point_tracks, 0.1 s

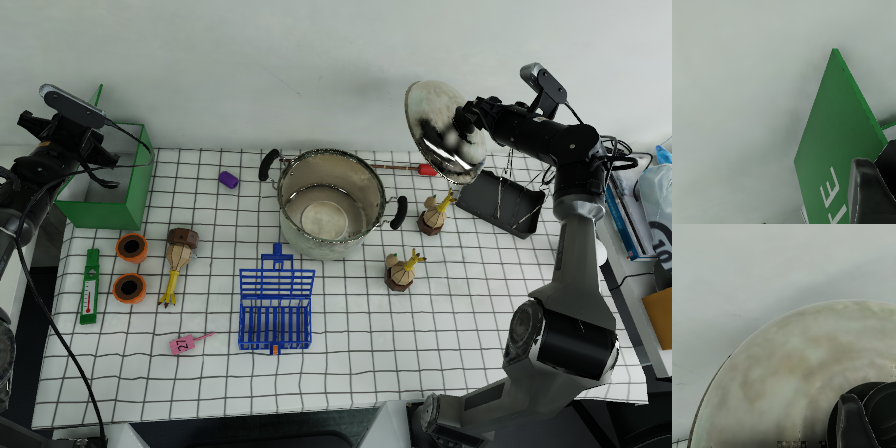R 249 -195 749, -36 -46 81, 77 34 54, 36. L -435 -174 740, -15 -57 81, 79 43 45, 24. Camera 864, 16 -45 -88
0: (527.1, 133.1, 0.651)
1: (468.1, 105.5, 0.734)
2: (487.1, 120.9, 0.764)
10: (60.1, 153.8, 0.643)
11: (99.0, 130.5, 0.750)
12: (72.2, 116.9, 0.730)

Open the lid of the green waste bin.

0: (546.5, 134.9, 0.653)
1: (491.7, 109.9, 0.743)
2: (497.4, 116.2, 0.754)
10: (42.4, 149.0, 0.628)
11: (88.5, 122.7, 0.732)
12: (60.5, 110.3, 0.715)
